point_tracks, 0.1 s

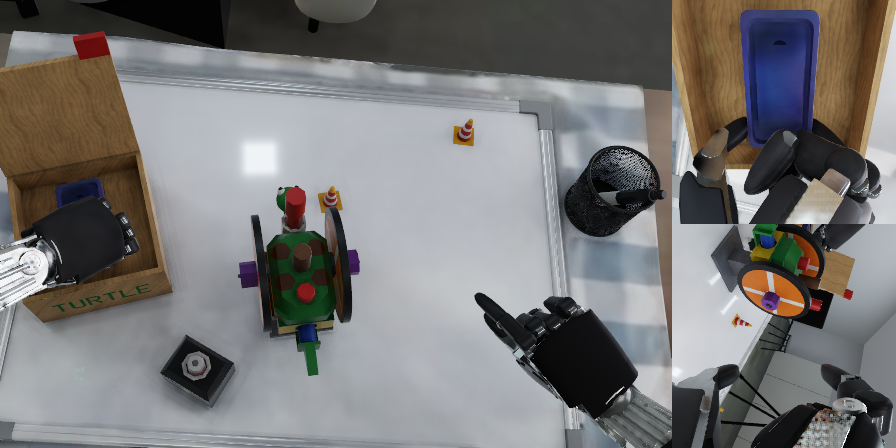R 149 87 738, -74 -51 43, -28 -35 -89, 66, tips 13 -2 148, -3 85 143, -6 41 89, -15 37 86, -37 37 81. L -269 33 827, -8 38 92, 96 -23 17, 49, tips 45 7 136, 58 78 126, 45 47 85, 53 47 79, 68 35 63. Camera 881, 8 -39 -92
0: (595.0, 385.9, 0.686)
1: (491.0, 322.0, 0.777)
2: (482.2, 300.9, 0.700)
3: (0.013, -0.002, 0.148)
4: (-0.003, 0.085, 0.143)
5: (-0.006, 0.041, 0.089)
6: (-0.015, 0.037, 0.086)
7: (-0.037, 0.037, 0.081)
10: (65.2, 210.8, 0.716)
11: (124.7, 246.4, 0.833)
12: (61.1, 261.1, 0.821)
13: (0.045, 0.007, 0.136)
14: (0.058, 0.078, 0.126)
15: (0.045, 0.047, 0.085)
16: (0.053, 0.047, 0.079)
17: (0.068, 0.035, 0.063)

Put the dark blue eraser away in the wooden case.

0: (595.2, 385.8, 0.686)
1: (491.4, 322.5, 0.779)
2: (482.1, 300.1, 0.697)
3: (0.014, -0.001, 0.148)
10: (67.4, 216.0, 0.727)
11: (106.5, 255.2, 0.839)
12: (82.5, 260.8, 0.835)
13: (0.045, 0.006, 0.136)
14: (0.058, 0.079, 0.126)
